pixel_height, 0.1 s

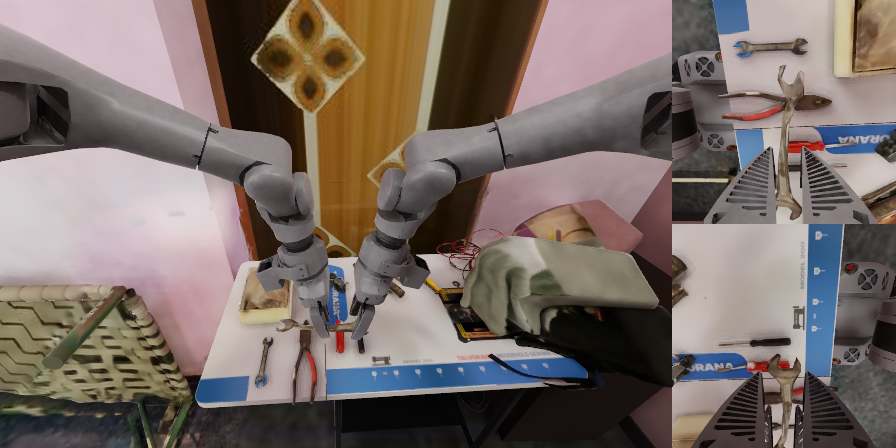R 42 525 396, -23 97 0, 1 0 -100, 55. L -28 533 395, 17 98 0, -1 0 100, 35. Base. Camera 632, 0 54 84, 100 0 0

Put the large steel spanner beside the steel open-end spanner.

R360321114499500500501 L317328093499499500465 B500500500
